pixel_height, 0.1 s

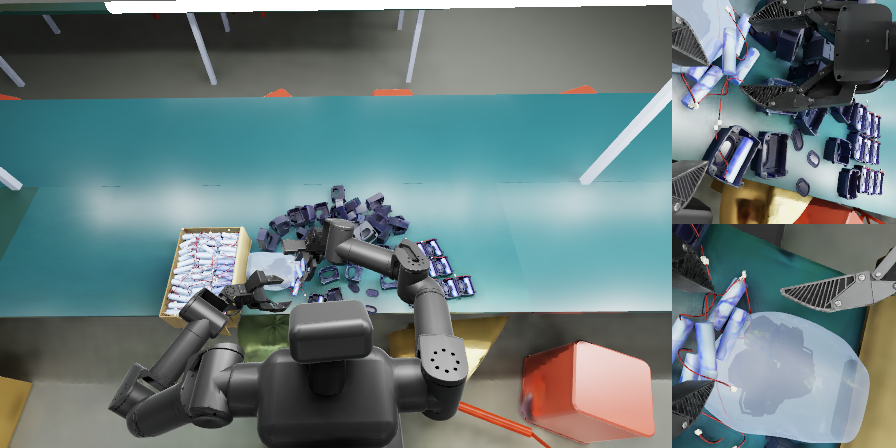R -150 1249 555, -41 90 -12, -27 0 96, 80. L -187 1224 454, 71 64 31, 41 0 -91, 85. Camera 1317, -1 86 52, 100 1 0

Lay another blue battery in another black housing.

R298268069500498500501 L286291098500497500501
